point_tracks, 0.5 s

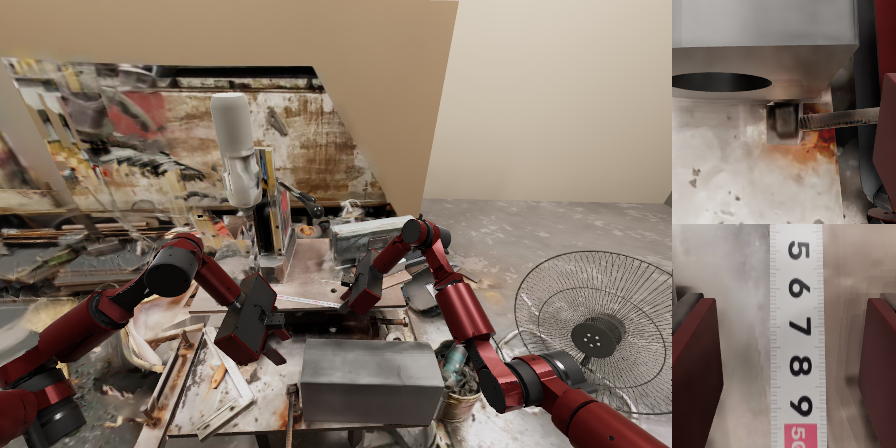R 24 214 785, -51 68 53, 19 -51 84, 34. L -116 261 616, 49 76 44, -4 52 -85, 51. Base. Camera 781, 1 -85 -52
0: (370.2, 277.2, 0.721)
1: (343.2, 310.8, 0.762)
2: (346.5, 296.2, 0.807)
10: (246.1, 311.9, 0.563)
11: (277.8, 362.8, 0.586)
12: (284.5, 333.2, 0.646)
base: (0.000, 0.000, 0.000)

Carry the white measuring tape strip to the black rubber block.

0: (370.1, 277.2, 0.721)
1: (343.6, 308.6, 0.768)
2: (346.0, 298.2, 0.801)
10: (246.0, 312.0, 0.563)
11: (277.7, 362.7, 0.586)
12: (284.4, 333.5, 0.646)
